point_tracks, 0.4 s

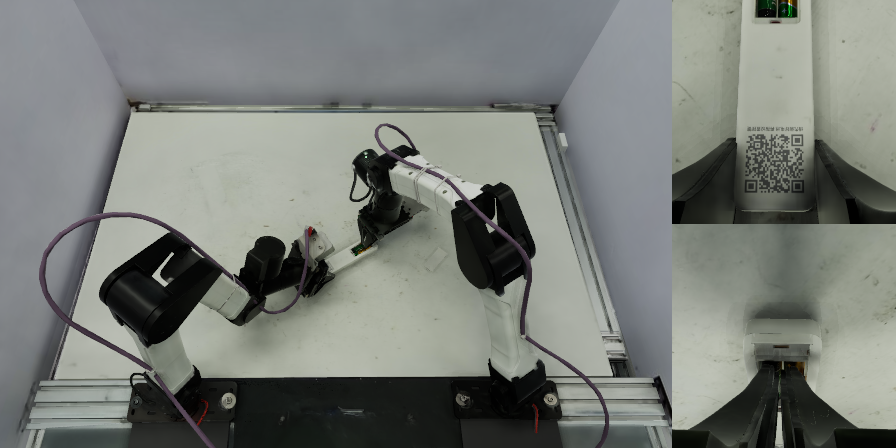R 74 37 1037, 1 51 86, 52 73 -44, 0. L -22 98 1018, 78 -21 59, 54 72 -44, 36. Camera 945, -1 -51 -86
0: (372.4, 212.1, 0.934)
1: (366.7, 237.4, 1.042)
2: (371.6, 244.1, 1.033)
10: (279.7, 284.5, 0.947)
11: (332.9, 278.5, 1.006)
12: (319.4, 258.9, 1.030)

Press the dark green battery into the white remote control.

0: (372.1, 215.4, 0.943)
1: (366.1, 240.3, 1.050)
2: (371.1, 247.0, 1.042)
10: (279.8, 284.4, 0.947)
11: (328.6, 272.0, 1.014)
12: (323.8, 265.0, 1.023)
